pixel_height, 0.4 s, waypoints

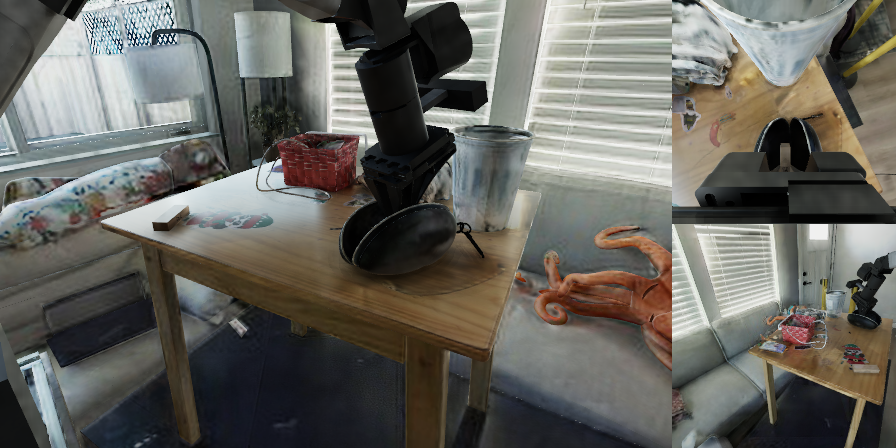R 76 196 457, 33 92 23, 57 0 -82, 12. Camera 244, 0 40 92, 100 1 0

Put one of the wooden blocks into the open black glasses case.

R395227038500499499488
